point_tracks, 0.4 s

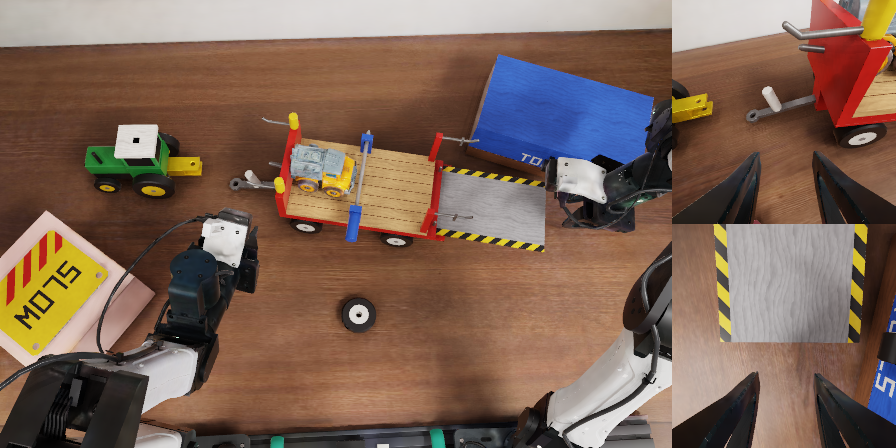R 365 -19 865, -35 30 89, 16 -91 37, 41. L -147 10 868, 20 -66 72, 97 24 -4, 39. Camera 898, 0 -36 -93
0: (634.6, 183.7, 0.759)
1: (570.9, 229.8, 0.854)
2: (571.1, 194.4, 0.877)
10: (214.3, 288.3, 0.782)
11: (259.8, 235.3, 0.867)
12: (223.2, 226.0, 0.869)

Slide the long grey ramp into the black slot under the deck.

0: (634.5, 183.7, 0.759)
1: (570.8, 229.6, 0.854)
2: (571.0, 194.4, 0.877)
10: (211.8, 260.6, 0.806)
11: (260.0, 212.6, 0.889)
12: (225.2, 208.1, 0.902)
